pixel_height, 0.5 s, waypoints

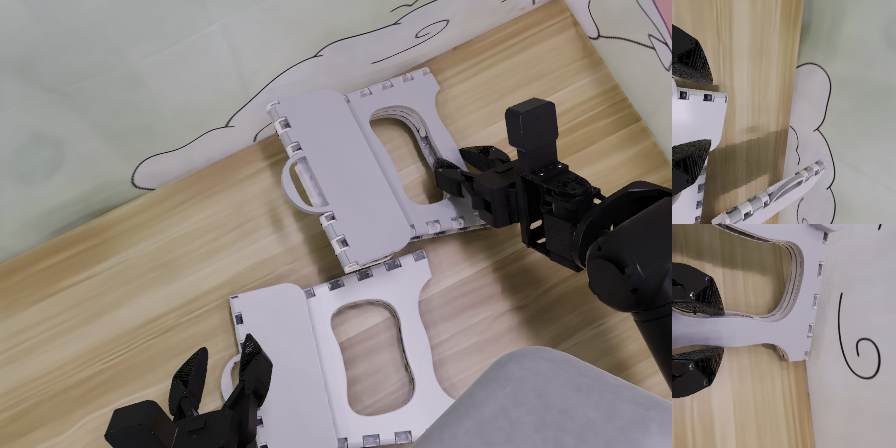R 158 972 344, -39 73 56, 90 15 42, 32. L -127 885 83, 2 59 80, 91 -34 23, 55. Camera 1017, 0 97 25, 100 0 0

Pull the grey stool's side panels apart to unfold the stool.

R461161052491506525468 L265303132503504480500
